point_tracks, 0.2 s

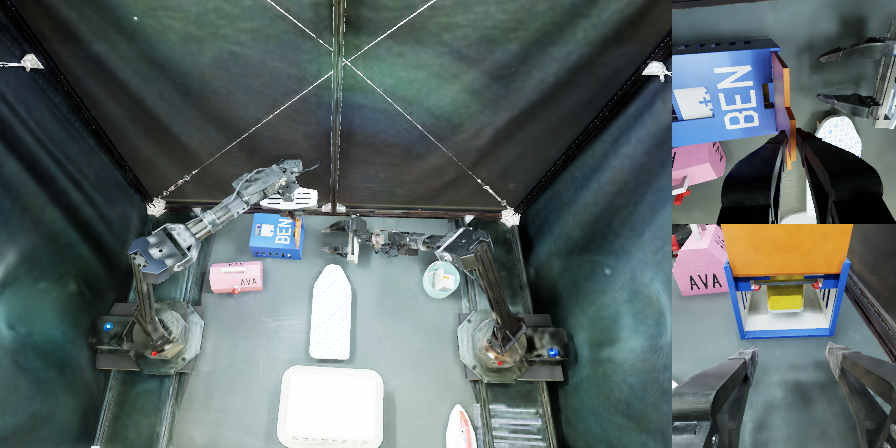R -37 49 1317, -98 0 18, 8 -90 43, 52. L -112 -17 1194, 13 41 90, 99 0 -14, 4. Camera 1255, 2 -43 -90
0: (362.2, 239.7, 1.296)
1: (323.3, 250.1, 1.302)
2: (325.3, 229.2, 1.333)
10: (286.7, 198.8, 1.085)
11: (300.8, 218.2, 1.192)
12: (292.5, 218.2, 1.196)

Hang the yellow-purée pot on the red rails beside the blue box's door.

0: (362.2, 239.6, 1.296)
1: (323.3, 250.0, 1.302)
2: (325.2, 229.3, 1.333)
10: (287.3, 201.2, 1.095)
11: (300.5, 220.3, 1.202)
12: (293.7, 220.3, 1.205)
